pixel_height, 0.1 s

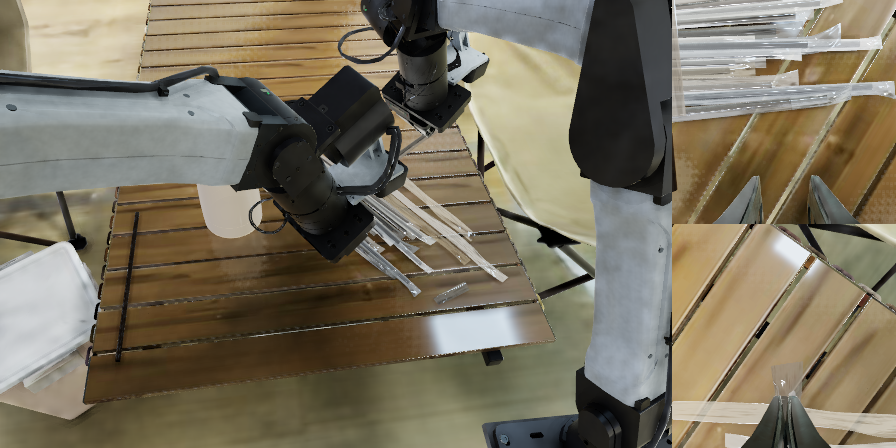R 158 463 533, 27 92 28, 72 0 -70, 4. L 31 469 336, 31 91 26, 65 -1 -76, 25. Camera 551, 4 80 60, 100 -5 0

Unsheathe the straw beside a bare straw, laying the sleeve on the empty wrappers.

R428128087500500500496 L310213097492492510501
